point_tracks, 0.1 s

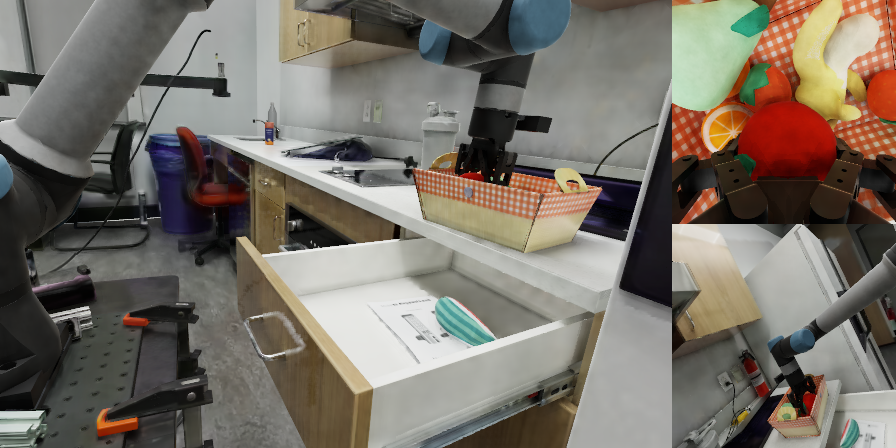R 254 -47 685, -14 95 27, 22 30 -93, 66. Camera 388, 5 -96 -27
0: (490.7, 131.7, 0.653)
1: (461.6, 193.0, 0.726)
2: (488.2, 204.0, 0.645)

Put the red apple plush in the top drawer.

0: (494.9, 114.4, 0.645)
1: (470.8, 180.1, 0.699)
2: (485.4, 185.0, 0.656)
